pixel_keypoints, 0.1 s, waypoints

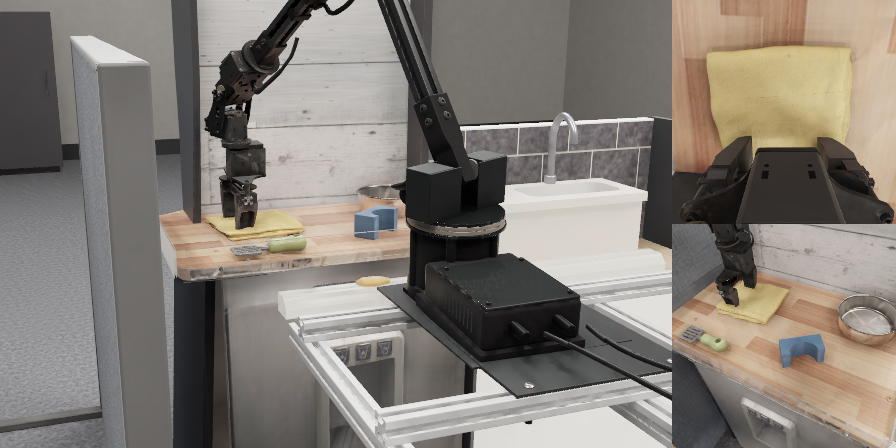R -129 -13 1051, -2 96 29, 38 27 -89, 51. Camera 273, 0 -97 -25

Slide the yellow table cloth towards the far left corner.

R390351493385478493400499488
